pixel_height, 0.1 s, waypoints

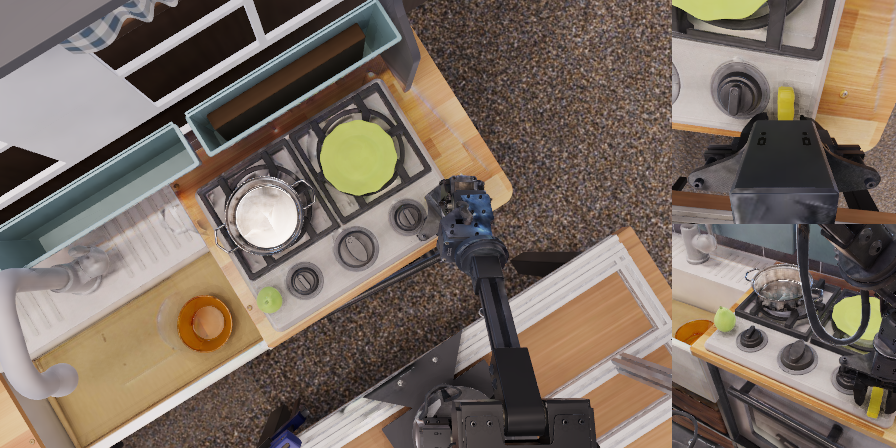R 136 856 48, 0 100 0, 76 0 65, 28. Camera 874, 0 100 4, 100 0 0

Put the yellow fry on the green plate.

R445215017500500500474
